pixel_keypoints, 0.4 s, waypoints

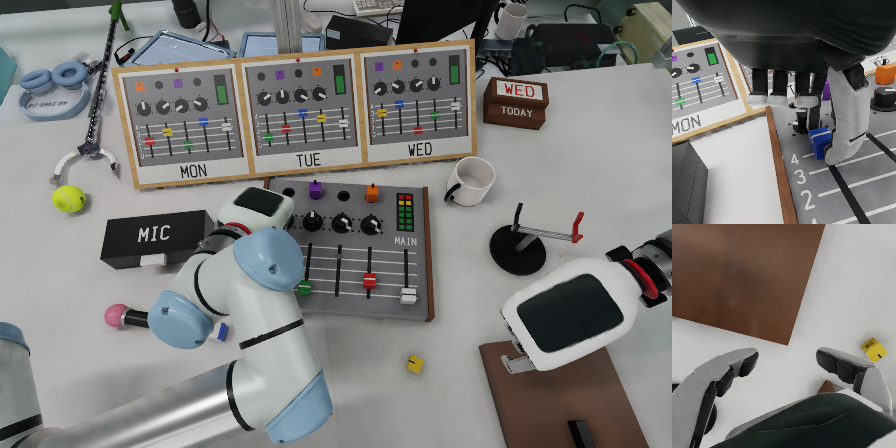R 309 209 599, 0 46 89, -93 33 -17, 49, tips 29 99 208, 31 161 208, 11 102 144, -14 105 142, -31 108 141. L -124 37 791, 0 46 89, 8 -89 46, 46, tips -31 93 214, -34 152 215, -14 98 148, 10 103 143, 26 109 141. Camera 779, 0 -46 -89

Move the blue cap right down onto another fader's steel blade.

R726669500705676501668702500t500501500i500500500 L435487501445513494442541508t501505498i502488497l500500500
